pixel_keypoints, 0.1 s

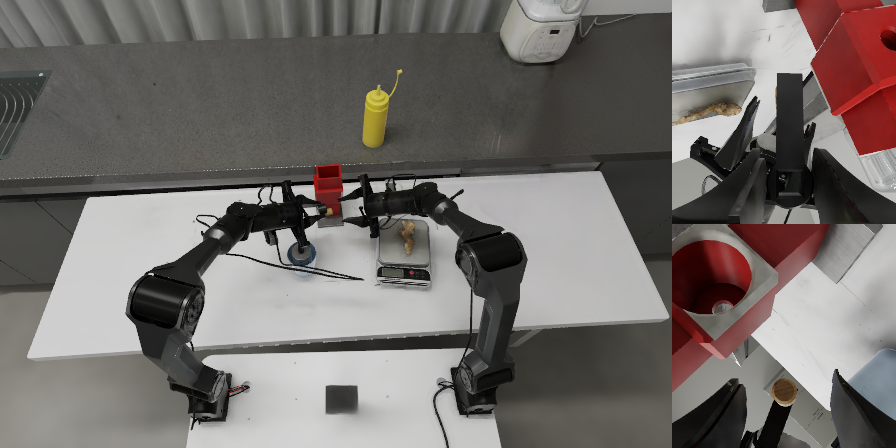R 22 -38 1024, -84 8 53, 23 95 21, 48. L -44 -33 971, 71 -11 69, -29 -94 15, 25. Camera 983, -1 -53 -85

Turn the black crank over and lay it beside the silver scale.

R550471500506461501511495499 L444488498483476493485487496
